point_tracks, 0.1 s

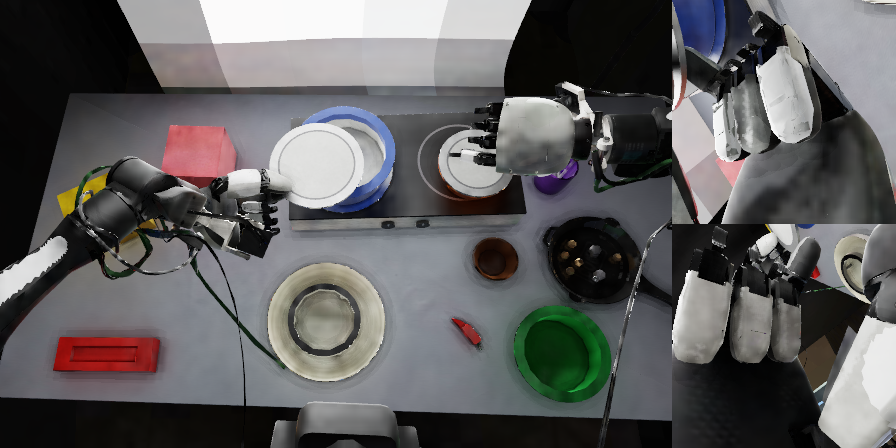R 213 -96 727, -32 49 81, 95 16 27, 36, tips 44 103 67, 46 40 73, 26 75 5, 39 74 -10, 51 73 -28. L -78 -57 786, 77 -54 34, -8 44 89, 3, tips 20 -86 73, 20 -56 74, 18 -73 13, 35 -73 3, 51 -72 -7. Camera 870, -4 -36 -93
0: (539.1, 99.3, 0.629)
1: (468.1, 153.1, 0.719)
2: (502.2, 160.9, 0.734)
3: (0.044, 0.103, 0.067)
4: (0.046, 0.040, 0.073)
5: (0.026, 0.075, 0.005)
6: (0.039, 0.074, -0.010)
7: (0.051, 0.073, -0.028)
10: (219.8, 230.0, 0.745)
11: (285.4, 191.2, 0.796)
12: (285.3, 183.5, 0.776)
13: (0.020, -0.086, 0.073)
14: (0.020, -0.056, 0.074)
15: (0.018, -0.073, 0.013)
16: (0.035, -0.073, 0.003)
17: (0.051, -0.072, -0.007)

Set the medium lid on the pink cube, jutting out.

0: (539.1, 99.3, 0.629)
1: (466.2, 152.7, 0.719)
2: (504.0, 161.4, 0.735)
3: (0.044, 0.102, 0.067)
4: (0.046, 0.041, 0.073)
10: (218.8, 231.2, 0.746)
11: (284.6, 192.3, 0.796)
12: (284.5, 185.8, 0.779)
14: (0.020, -0.055, 0.074)
